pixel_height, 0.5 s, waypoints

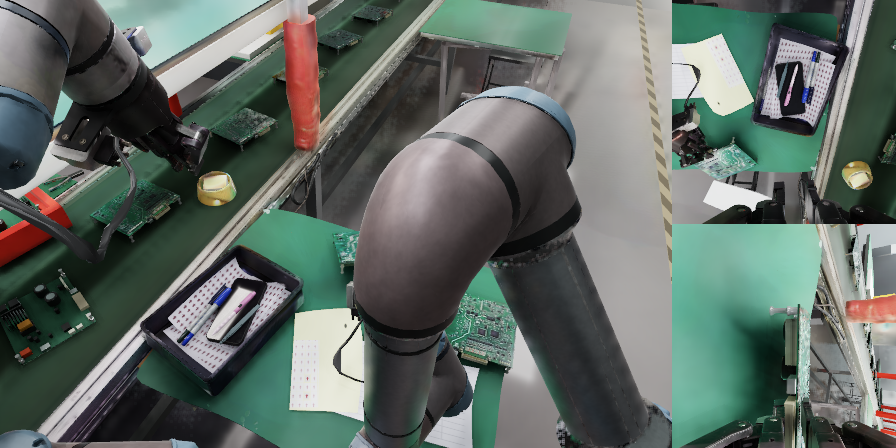R 99 697 605, -5 49 87, -3 -87 49, 16. L -197 348 477, 15 90 41, -94 0 35, 19. Camera 756, 0 70 72, 100 0 0

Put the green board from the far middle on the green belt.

R357213154512483501484 L186161408500500500501
